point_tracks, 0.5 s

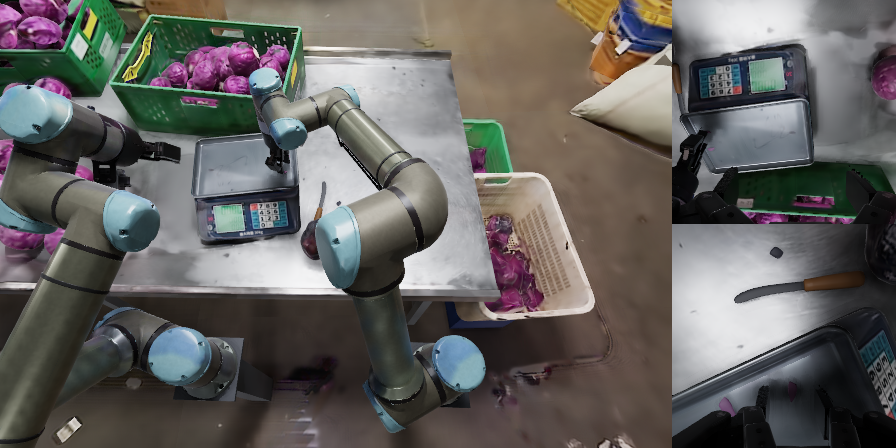R -164 -180 1097, 0 49 87, -32 83 -46, 40. L -389 -143 776, 4 0 100, -100 -3 4, 88. Camera 1032, 0 -48 -87
0: (277.1, 138.2, 0.992)
1: (286.5, 158.0, 1.111)
2: (279.0, 172.8, 1.083)
10: (122.3, 146.0, 0.656)
11: (133.1, 157.5, 0.778)
12: (181.7, 158.7, 0.774)

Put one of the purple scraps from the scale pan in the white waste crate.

0: (277.6, 143.6, 1.010)
1: (286.8, 162.7, 1.129)
2: (279.5, 177.3, 1.101)
